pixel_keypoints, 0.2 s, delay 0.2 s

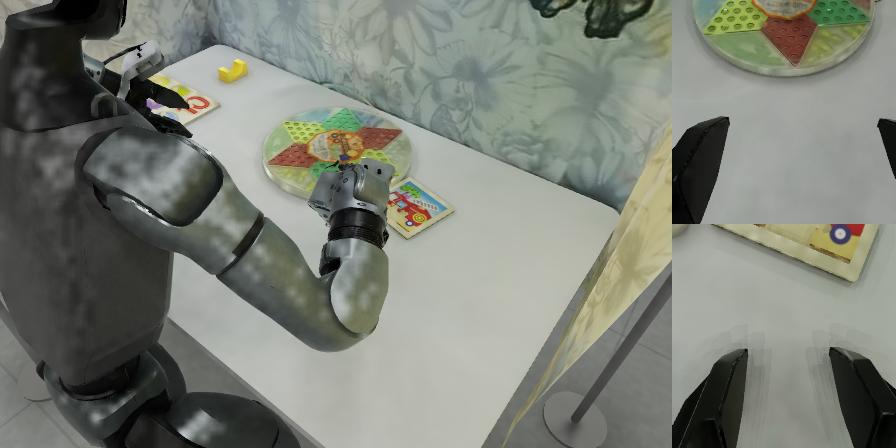R 46 19 767, 27 28 92, 86 35 -36, 43. L -242 -167 822, 79 29 55, 25 67 -70, 81. Camera 579, 0 -72 -70

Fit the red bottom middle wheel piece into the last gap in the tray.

R505528444492546452537557467 L272296500350371498348319502
